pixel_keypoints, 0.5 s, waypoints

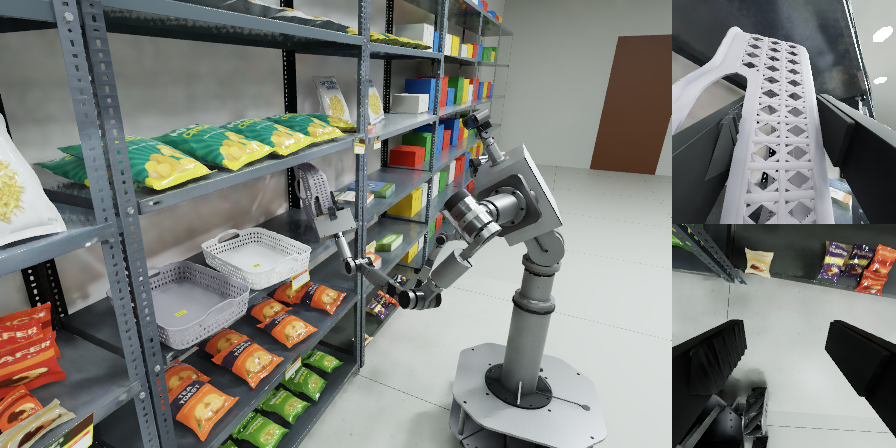R 433 326 2134, -29 84 46, 38 -34 86, 72. L -44 -102 1559, -32 -88 36, 95 -28 16, 49. Base. Head 26 32. Camera 615, 0 -94 -34

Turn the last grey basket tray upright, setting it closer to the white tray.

R590565500579598500583586500 L499511494498471502492469501 B500500500
